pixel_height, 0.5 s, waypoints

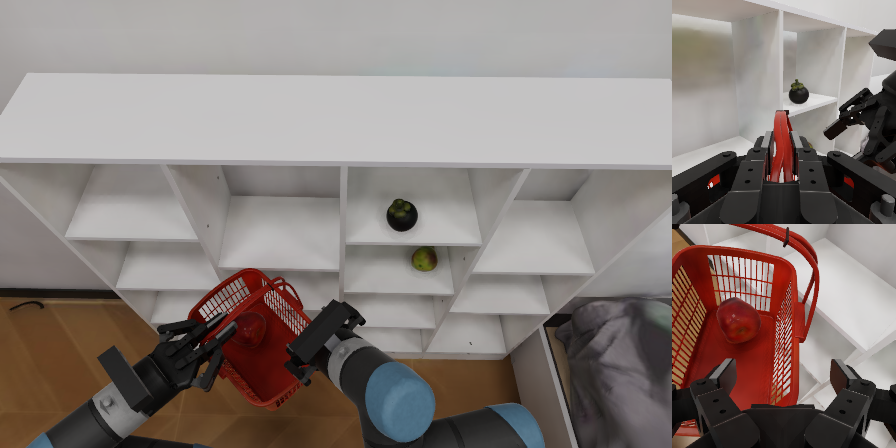R -47 729 255, -43 71 56, 69 -14 71, 79. L -184 669 239, 71 6 70, 70 0 -71, 15. Camera 971, 0 84 55, 100 0 0

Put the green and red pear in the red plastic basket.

R348317234464594556501 L222327302500500500485
